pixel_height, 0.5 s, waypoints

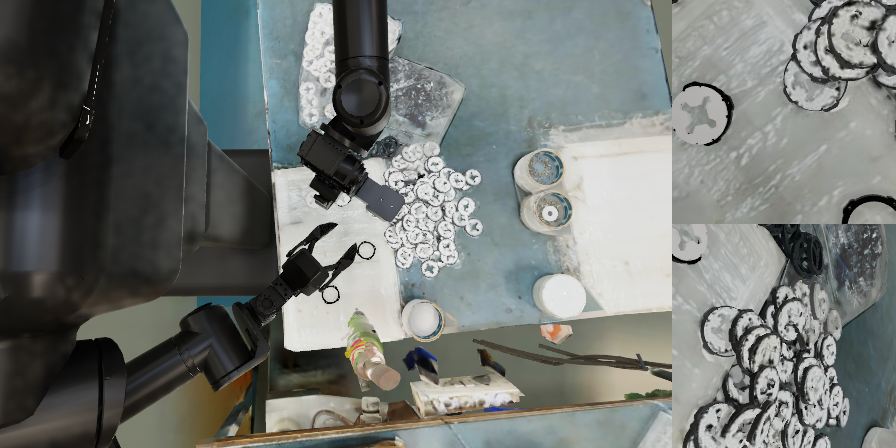R 12 789 43, 62 51 59, 69 0 -72, 52. L -4 767 142, 0 100 0, -57 0 -82, 49. Camera 837, 0 100 9, 100 0 0

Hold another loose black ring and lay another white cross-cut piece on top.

R355260045500517499501 L312196058500500501499
